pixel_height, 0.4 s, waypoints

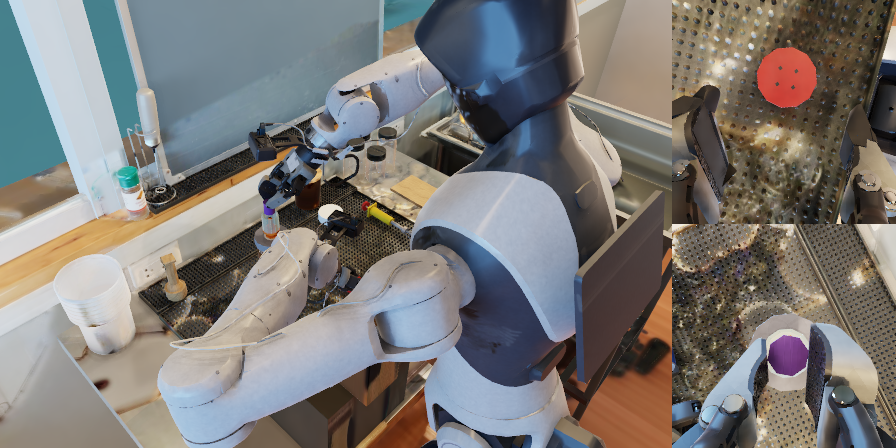R -132 677 878, -67 70 -25, -35 0 94, 22. L 23 842 822, 32 77 56, 87 0 -50, 66. Camera 903, 0 64 77, 100 0 0

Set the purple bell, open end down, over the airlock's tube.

R270207209500500500478 L346279061500500500499
